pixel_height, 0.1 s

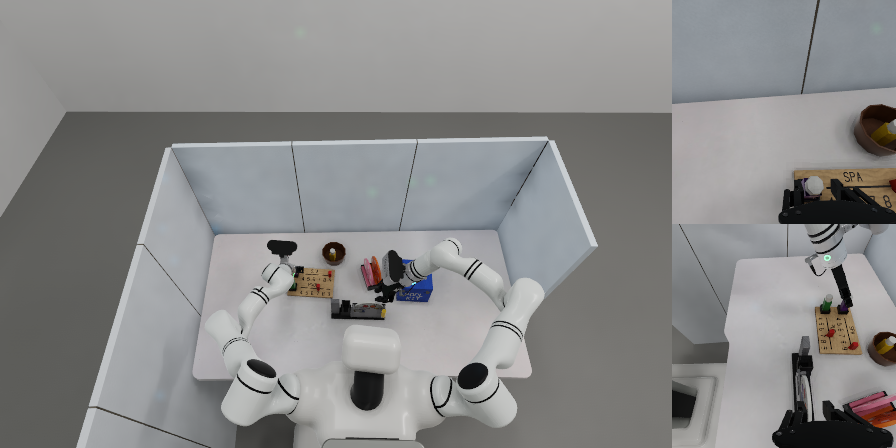R 117 1187 538, -50 87 1, 3 0 100, 25. L -181 1310 706, 4 84 53, 100 0 -8, 39. Camera 1381, -1 82 57, 100 2 0

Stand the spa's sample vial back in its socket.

R378295195500500500501 L291263116501500500501
